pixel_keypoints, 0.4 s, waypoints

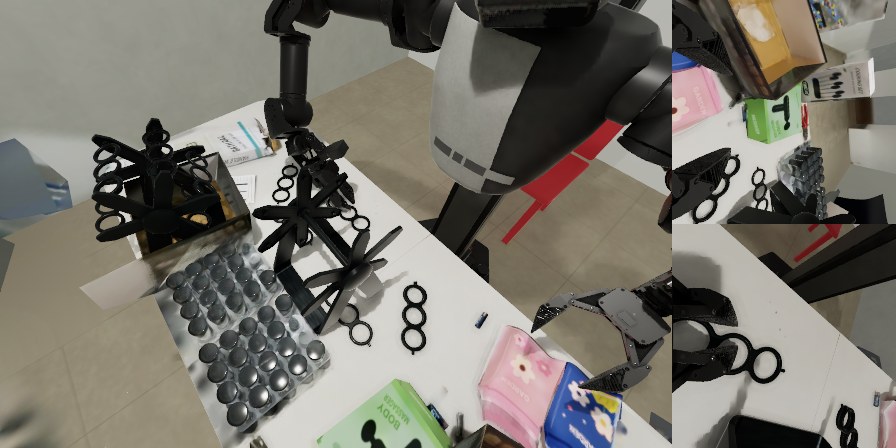R 46 -63 986, 59 66 48, -42 75 -52, 26. L 366 234 516, -73 64 25, -45 -72 53, 92. Camera 786, 0 -57 -82

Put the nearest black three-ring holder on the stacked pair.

R492431503517466500512477505
